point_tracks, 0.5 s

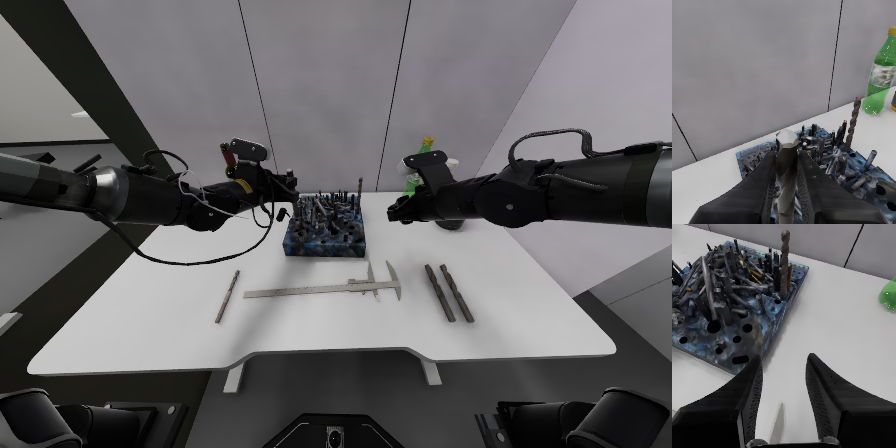R 144 -35 425, -30 1 96, 92 -27 29, 32. L -114 -104 456, 42 -37 83, 89 34 -30, 16. Camera 456, 0 -73 -68
0: (444.8, 202.3, 0.310)
1: (390.2, 211.6, 0.417)
2: (409.0, 205.9, 0.432)
10: (249.5, 192.6, 0.357)
11: (295.2, 183.0, 0.451)
12: (283.2, 179.0, 0.462)

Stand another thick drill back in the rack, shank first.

0: (444.8, 202.4, 0.310)
1: (390.2, 211.5, 0.417)
2: (409.0, 205.8, 0.432)
10: (246.6, 190.4, 0.350)
11: (290.7, 182.4, 0.449)
12: (283.9, 180.2, 0.455)
